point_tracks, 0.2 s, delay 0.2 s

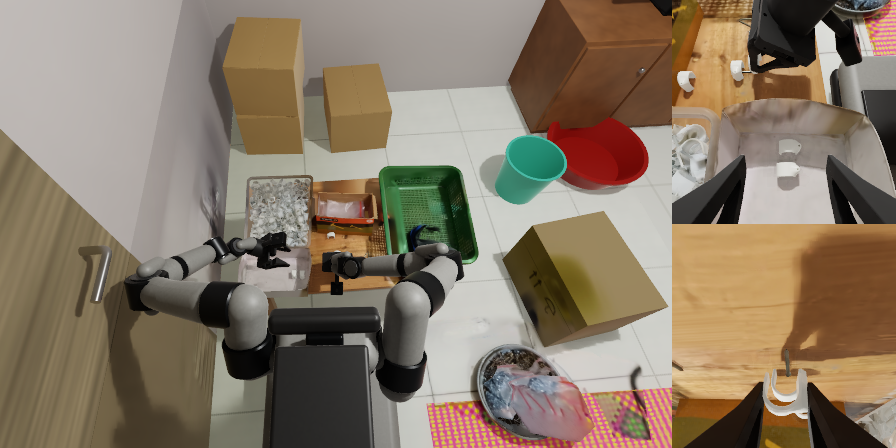R 5 130 1379, 1 1 100, -100 -2 1, 27. L -162 111 1265, 75 33 58, 1 86 -51, 52. Camera 1292, 0 -50 -86
0: (337.4, 263.4, 1.259)
1: (344.0, 260.4, 1.379)
2: (330.9, 260.1, 1.379)
10: (255.1, 247.0, 1.196)
11: (286.3, 267.6, 1.247)
12: (287.3, 247.9, 1.283)

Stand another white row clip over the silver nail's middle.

0: (337.2, 263.0, 1.263)
1: (342.9, 260.1, 1.383)
2: (330.9, 260.1, 1.383)
10: (255.2, 247.1, 1.196)
11: (286.3, 267.6, 1.247)
12: (287.4, 247.9, 1.283)
